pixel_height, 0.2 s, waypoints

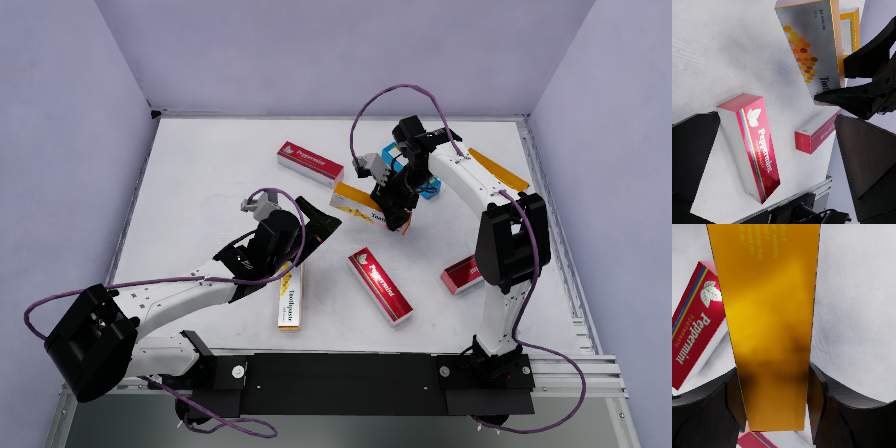R 124 837 496, -47 88 -4, 32 22 92, 43. L -36 797 432, 42 49 76, 59 -79 19, 91. Camera 960, -1 87 49, 100 1 0

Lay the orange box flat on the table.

R393217091521463475493 L307250129480511534501
